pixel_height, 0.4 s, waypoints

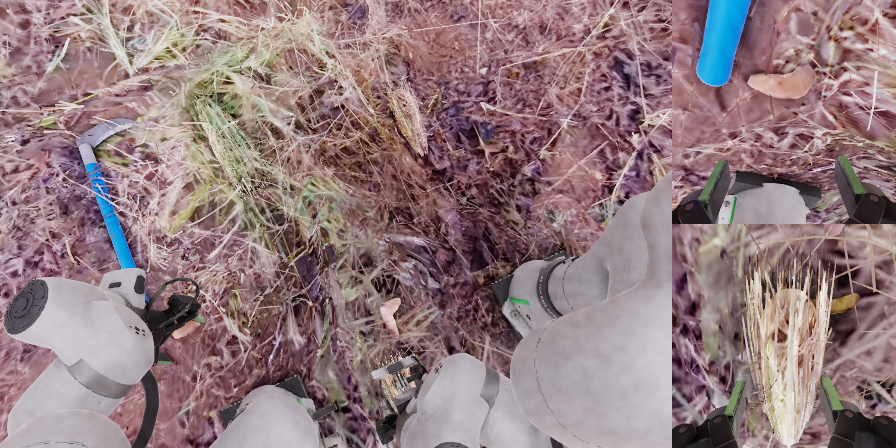R 140 908 -185, 0 100 0, 91 0 41, 68. L -289 851 -48, 24 96 -17, 62 -2 78, 91. Camera 933, 0 98 20, 100 0 0

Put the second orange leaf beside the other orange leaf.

R405410025500500500507 L185339082500500500501
